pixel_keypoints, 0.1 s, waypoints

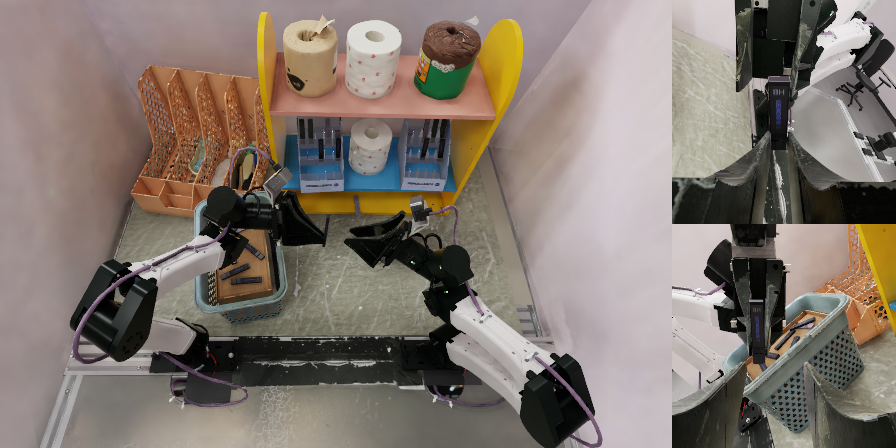R 39 23 765, -84 -54 -4, 24 -44 87, 46. L -34 24 763, 99 6 -13, -15 43 -89, 12. Camera 951, 3 -51 -86

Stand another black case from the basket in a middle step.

R566559489515526483520503484 L430512503485520509486514494
